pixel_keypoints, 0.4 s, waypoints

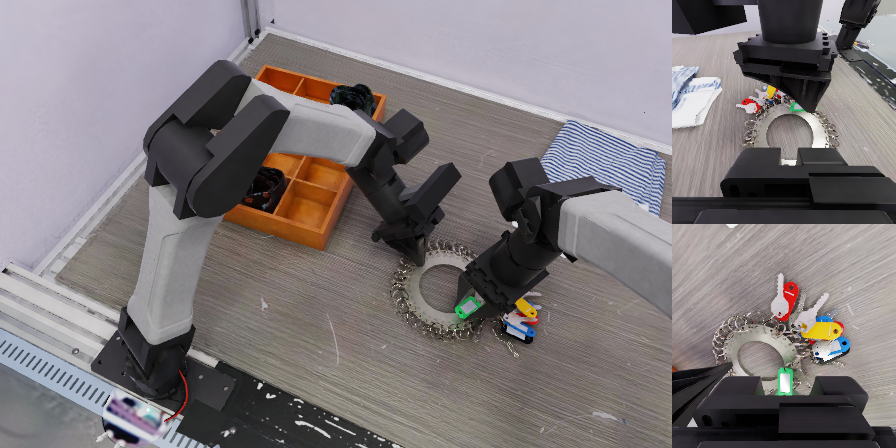R 183 122 737, -14 49 86, 60 73 -32, 18. L 129 57 816, 61 76 24, -61 64 -47, 0. Camera 719, 1 -57 -82

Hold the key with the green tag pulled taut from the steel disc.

R670562457630609459640626467 L534476508571570514578557515
